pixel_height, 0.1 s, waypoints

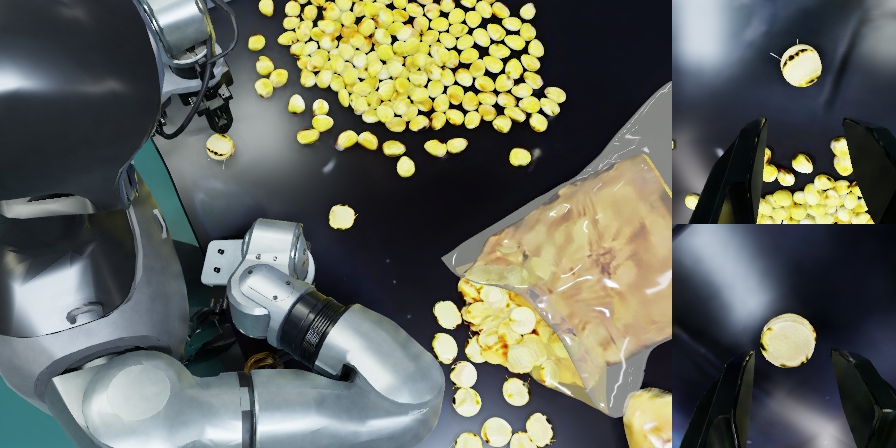R -53 672 143, 1 100 0, 17 0 98, 42. L -149 608 351, 0 100 -1, -49 0 87, 42. Camera 704, 0 95 32, 100 0 0

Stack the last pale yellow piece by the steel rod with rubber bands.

R303269049500474501499 L214113096500499501499
